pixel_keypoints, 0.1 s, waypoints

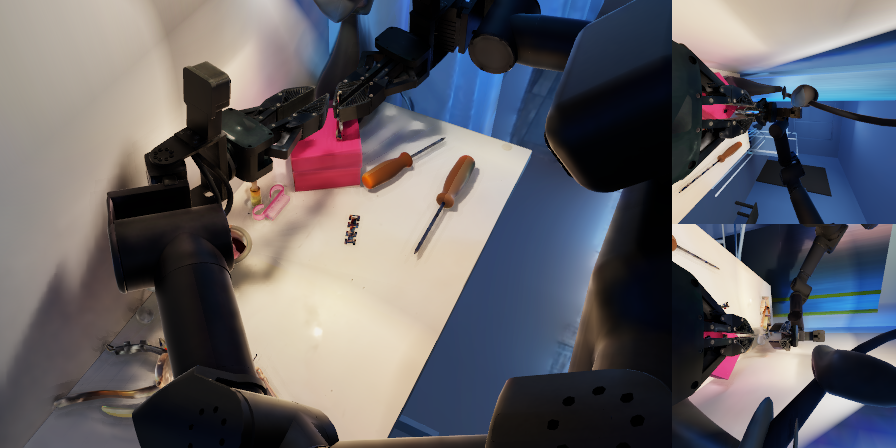R 10 -164 1044, -66 63 -40, -74 -51 44, 6. L -29 -163 983, 66 -49 57, 75 50 -43, 21. Camera 818, -1 -65 -76

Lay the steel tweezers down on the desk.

R560259499513333500501323498 L422377514496325510477308508
